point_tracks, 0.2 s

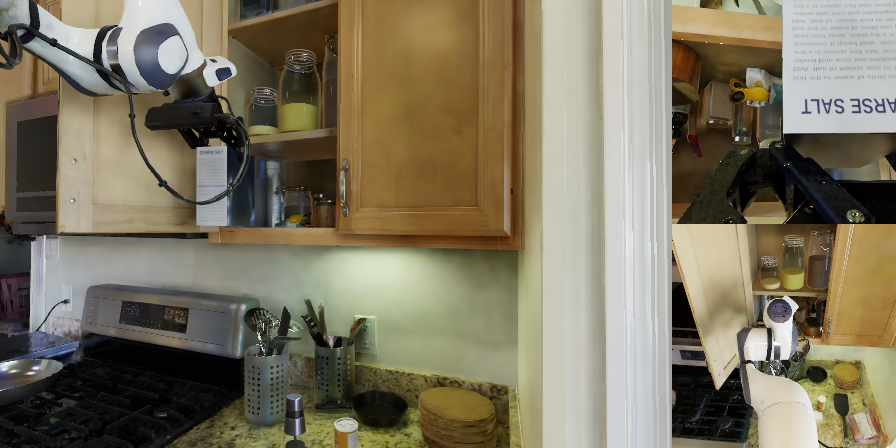R -246 -147 832, 16 65 74, -98 -1 21, 63. Camera 512, 1 -100 1
0: (203.9, 111.6, 0.743)
1: (243.5, 157.9, 0.823)
2: (209.5, 159.1, 0.841)

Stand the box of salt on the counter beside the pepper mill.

0: (204.3, 161.1, 0.724)
1: (237.8, 203.6, 0.807)
2: (219.8, 204.0, 0.817)
